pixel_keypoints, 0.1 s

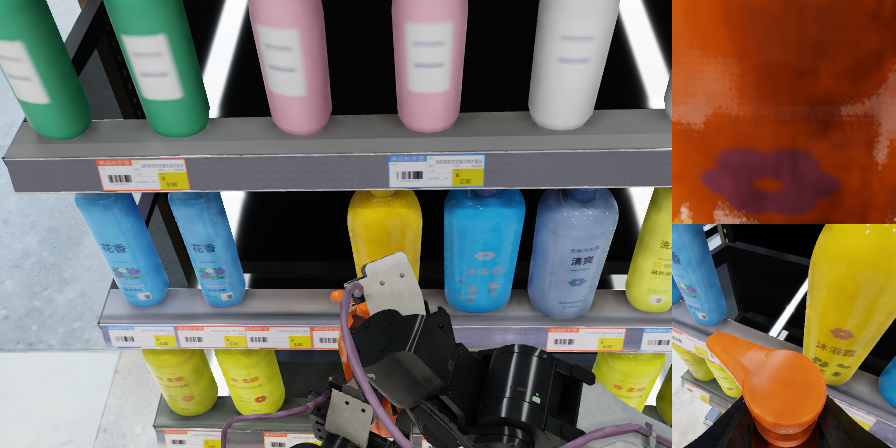R 41 99 778, -30 -33 90, 92 -35 18, 31. L 58 197 907, 49 -68 55, 87 31 -39, 79. Camera 1077, -8 -66 -74

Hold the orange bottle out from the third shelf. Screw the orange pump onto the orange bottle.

R581729507535642511551634503 L502858496569749504527722487
